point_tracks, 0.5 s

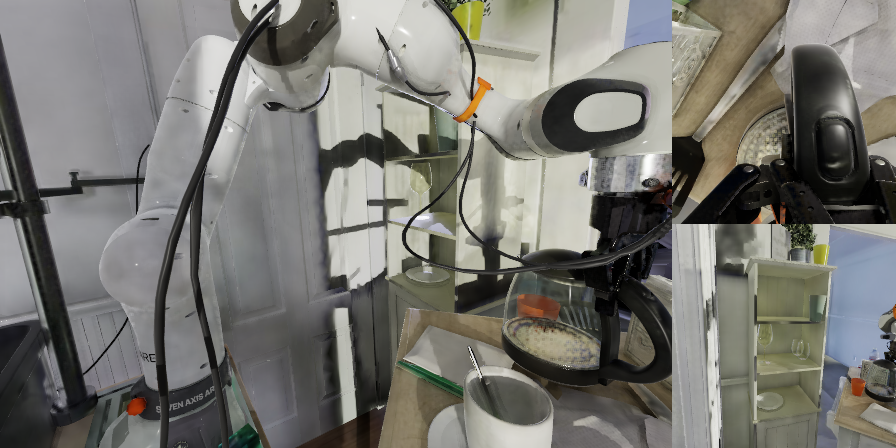R 419 120 406, 6 98 18, -93 12 -34, 38. Camera 391, -6 -98 -19
0: (624.8, 225.5, 0.384)
1: (624.6, 299.3, 0.416)
2: (602.6, 307.8, 0.396)

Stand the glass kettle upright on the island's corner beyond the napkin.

0: (625.8, 219.8, 0.382)
1: (618.7, 297.2, 0.407)
2: (610.9, 300.1, 0.400)
